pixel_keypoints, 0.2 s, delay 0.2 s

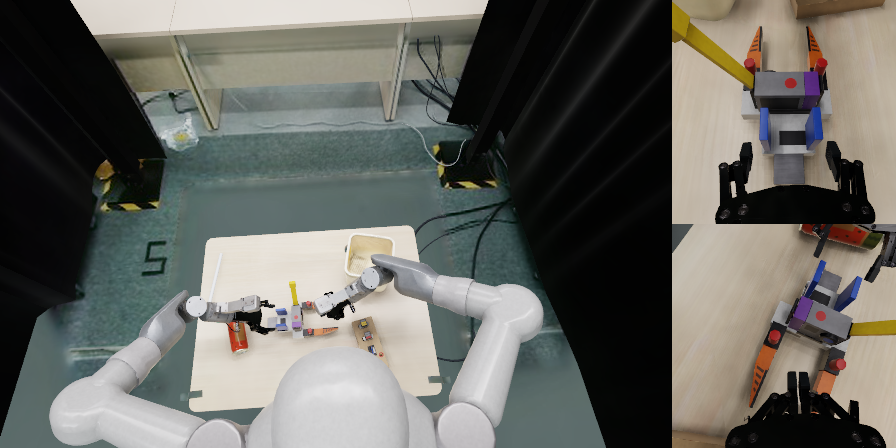R -39 280 1179, -62 54 57, -46 -84 30, 2. L -212 302 1209, 77 23 59, 9 88 -47, 68. Camera 1299, -2 -46 -89

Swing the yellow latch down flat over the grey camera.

R507600503480620506480613505 L400634500435662498435617502
